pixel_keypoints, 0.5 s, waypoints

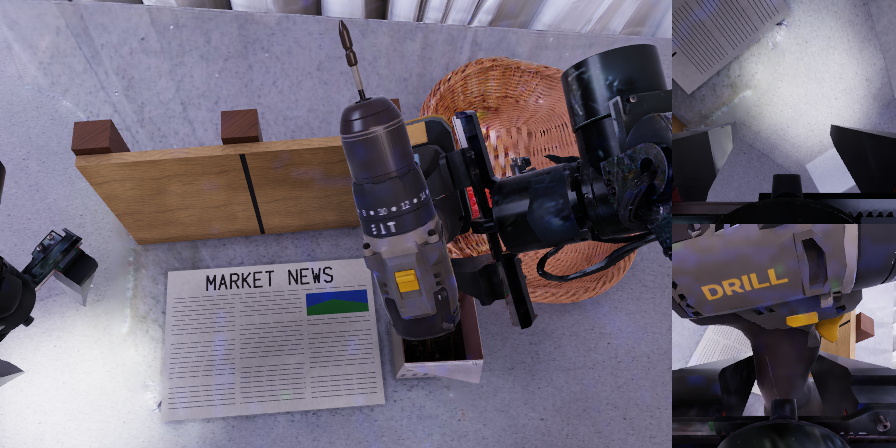R 61 13 473, -78 21 59, -29 -96 -5, 44. L -294 112 571, -1 48 88, -52 75 -41, 83. Camera 709, 1 -42 -91

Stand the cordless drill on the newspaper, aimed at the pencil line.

R599569614471645519468612544 L152596500174730498251600502
